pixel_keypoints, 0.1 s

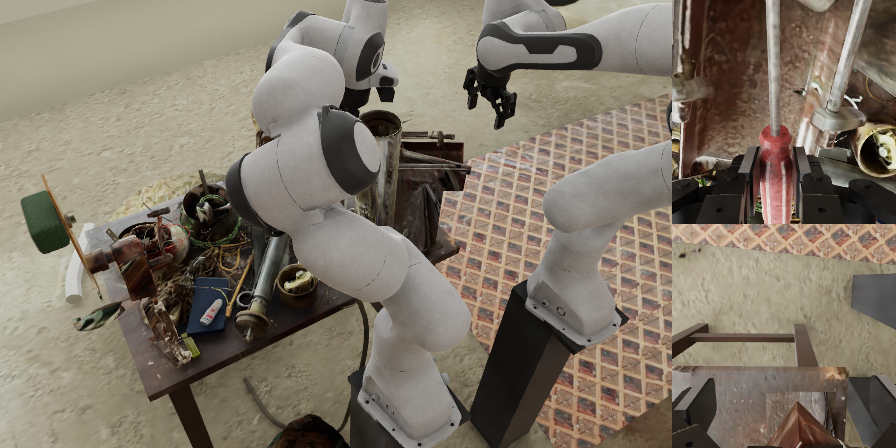R 350 -254 1388, 3 67 74, 52 62 -58, 85. L 17 -189 1324, -14 72 68, 15 70 -70, 18. Camera 1150, -1 -68 -73

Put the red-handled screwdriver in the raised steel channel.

R656274500 L533312510520382515521374506
